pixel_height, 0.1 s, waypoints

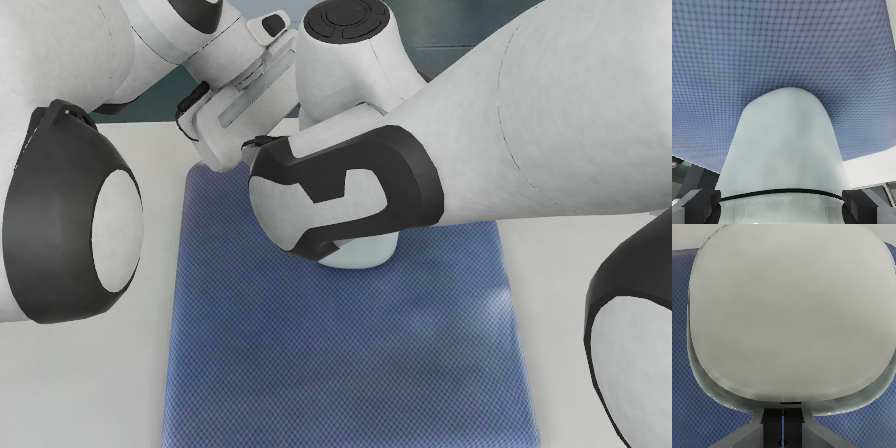R 10 670 476, 1 100 5, 100 -1 -2, 1. L -51 683 581, 58 70 -41, 56 2 83, 67. Camera 874, 0 83 56, 100 0 0

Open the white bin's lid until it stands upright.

R345209200502500500499 L298144189502500499501
